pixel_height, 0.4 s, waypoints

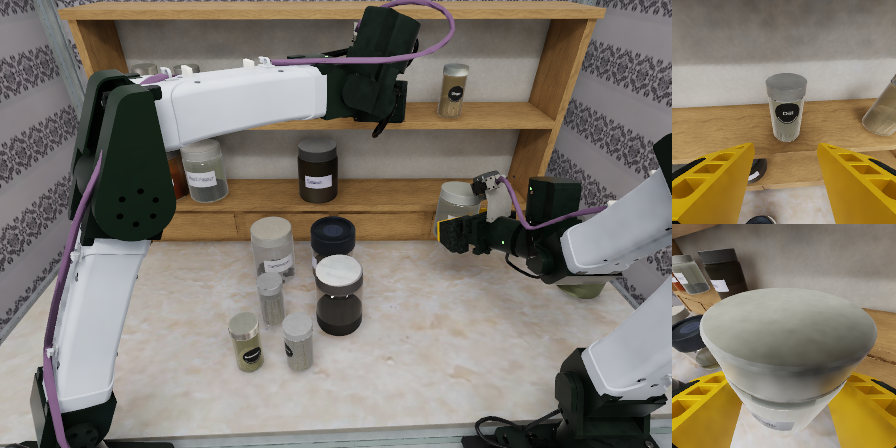R 224 401 591, -50 30 81, 86 7 51, 70. L 56 199 668, 5 29 96, 100 2 -6, 61. Camera 530, 0 57 82, 100 0 0

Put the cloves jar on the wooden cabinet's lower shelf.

R462191170513490500459 L369099331500500500501
